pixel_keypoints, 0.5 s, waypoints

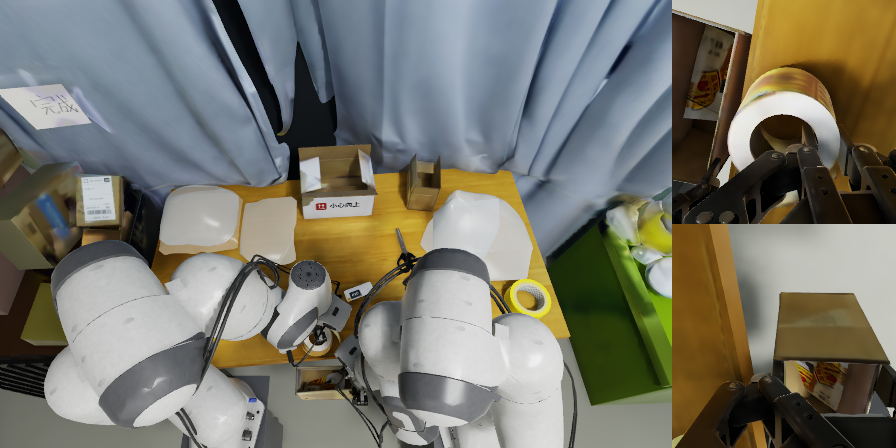R 46 417 1091, -18 43 88, 1 90 -44, 67. L -55 276 1085, -1 52 86, -31 -82 49, 19. Camera 1127, 0 -51 -86

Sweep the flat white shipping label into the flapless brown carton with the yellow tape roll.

R526724499516707498516753502 L447569536451591528453600537
